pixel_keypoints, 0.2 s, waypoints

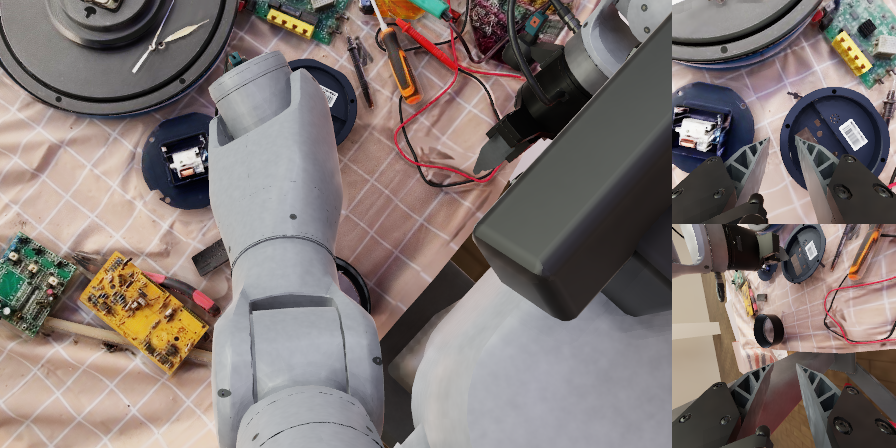R 155 -62 977, -51 50 70, 61 -35 71, 26. L -82 -107 1138, -10 -3 100, 88 -48 7, 29. Camera 1139, 0 -15 -99

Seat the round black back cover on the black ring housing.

R731304500639420498663397502 L435353500447353500418376501
